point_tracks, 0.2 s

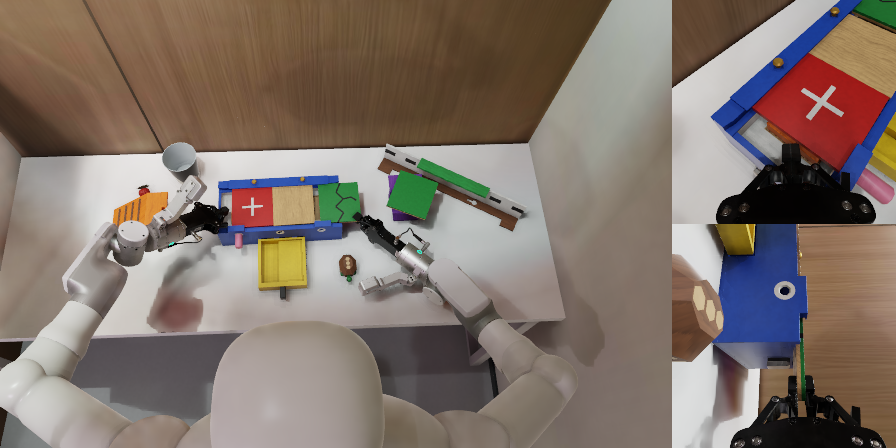R 54 -13 1282, -76 -59 27, 1 -43 -90, 7. L -272 -30 1277, 60 -28 75, 69 65 -31, 0. Camera 1228, 1 -43 -90
0: (397.3, 248.3, 1.249)
1: (358.0, 221.2, 1.294)
2: (358.6, 216.3, 1.270)
10: (183.7, 225.8, 1.187)
11: (226.6, 214.3, 1.274)
12: (221.5, 209.0, 1.280)

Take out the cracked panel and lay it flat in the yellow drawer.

0: (406.8, 247.4, 1.248)
1: (367.5, 219.3, 1.290)
2: (368.1, 215.7, 1.272)
10: (183.7, 225.8, 1.187)
11: (226.6, 214.2, 1.274)
12: (221.4, 208.9, 1.280)
